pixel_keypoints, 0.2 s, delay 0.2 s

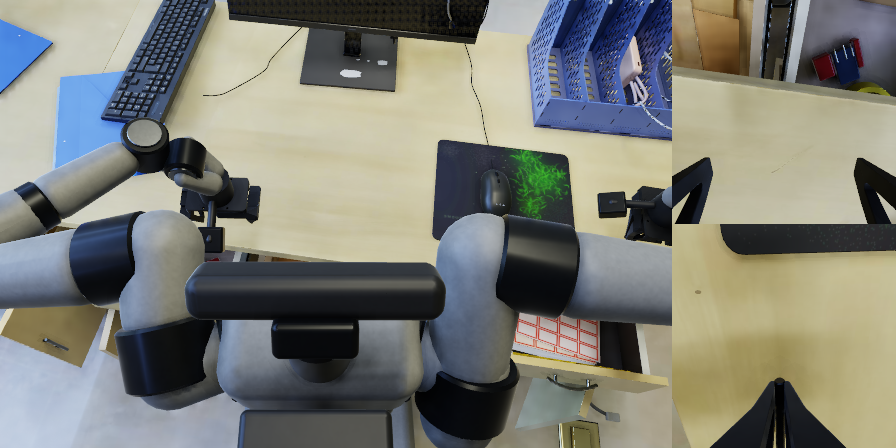R 559 22 891, -3 44 90, 17 -88 44, 6. L -205 -13 889, -3 44 90, -100 -2 -2, 89. Camera 859, 1 -46 -89

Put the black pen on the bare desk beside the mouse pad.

R833436554795491548793478545
